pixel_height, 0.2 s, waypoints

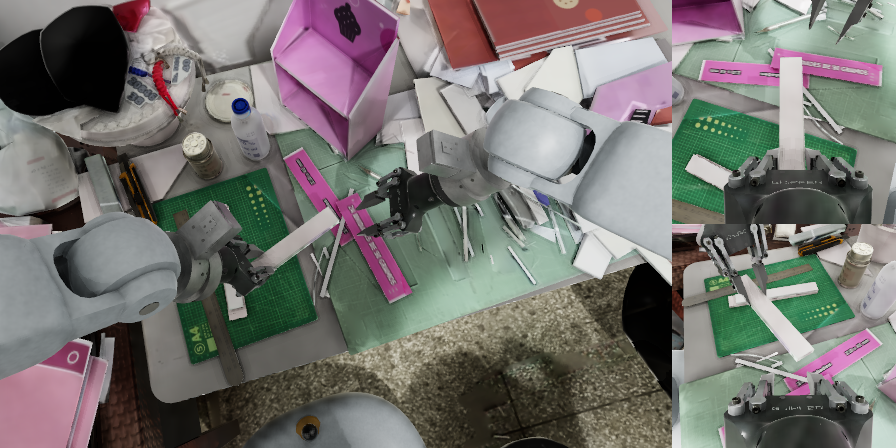R 39 646 219, -57 82 -1, -3 0 100, 39. L -109 677 161, 31 92 25, 61 0 -79, 31. Camera 766, 0 95 31, 100 0 0

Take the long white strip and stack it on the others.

R388202091500530505494 L258269085499474499487
